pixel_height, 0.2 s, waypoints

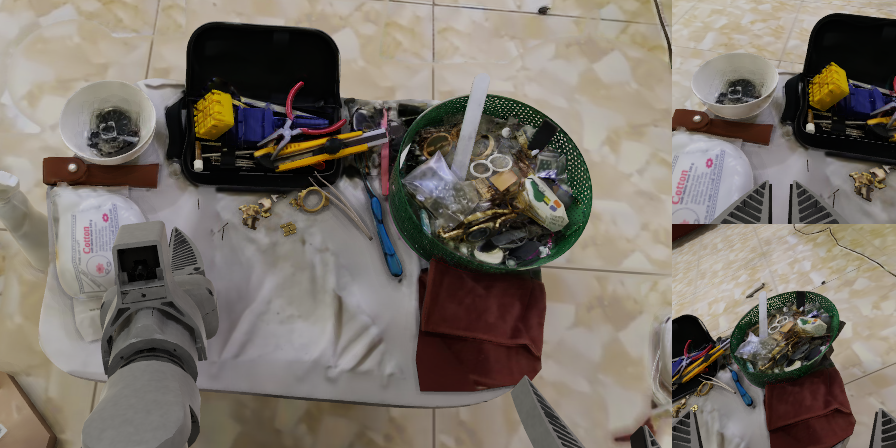R 255 613 70, -4 63 78, 90 37 -25, 119. L -127 751 266, -11 69 71, 99 -1 16, 12. Camera 849, 7 93 36, 100 -7 0

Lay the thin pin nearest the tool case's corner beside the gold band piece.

L180232084496499500501
